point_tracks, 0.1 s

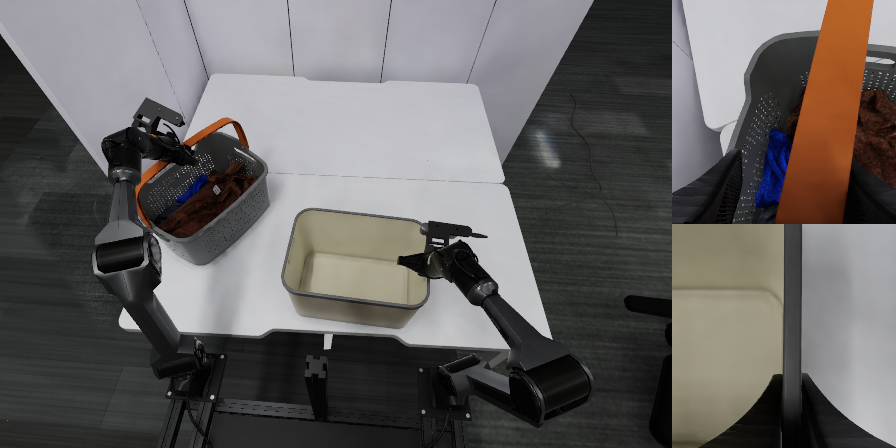R 225 109 911, -1 19 98, 99 14 -2, 8. L -414 -200 965, 6 -17 98, 90 44 3, 50. Camera 987, 1 -57 -82
0: (439.1, 263.1, 0.794)
1: (419.8, 266.3, 0.912)
2: (430.6, 267.9, 0.911)
10: (156.6, 147.4, 0.847)
11: (192.8, 154.9, 0.966)
12: (169.2, 143.2, 0.964)

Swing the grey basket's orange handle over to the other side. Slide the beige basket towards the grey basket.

0: (439.2, 263.1, 0.794)
1: (421.3, 266.6, 0.912)
2: (429.2, 267.7, 0.912)
10: (149.2, 144.2, 0.875)
11: (186.0, 151.7, 0.993)
12: (161.7, 145.0, 0.995)
